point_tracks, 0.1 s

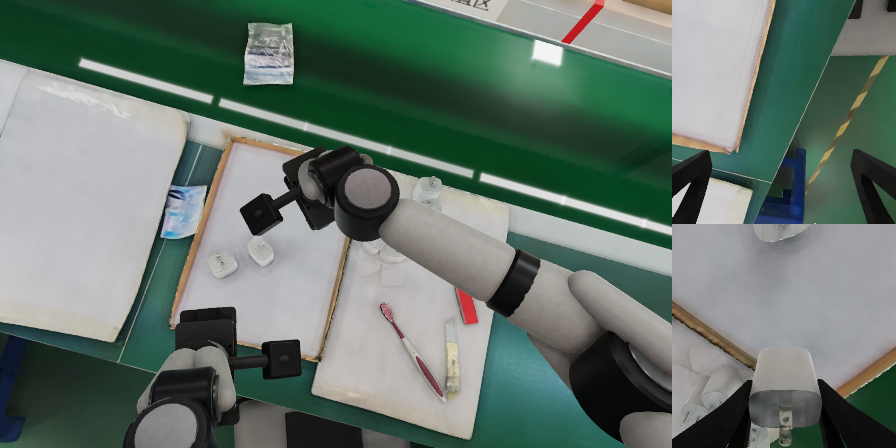R -31 -27 699, -10 27 96, -49 -85 19, 40. L -159 187 606, -11 28 95, 9 96 -27, 89. Camera 796, 11 -28 -96
0: (321.6, 177.4, 0.584)
1: (325.6, 223.4, 0.693)
2: (306.5, 190.1, 0.704)
10: (200.1, 366.9, 0.491)
11: (217.0, 409.0, 0.591)
12: (215.4, 323.2, 0.621)

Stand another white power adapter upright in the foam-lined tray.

0: (292.0, 178.2, 0.590)
1: (294.4, 212.9, 0.703)
2: (288.1, 201.8, 0.707)
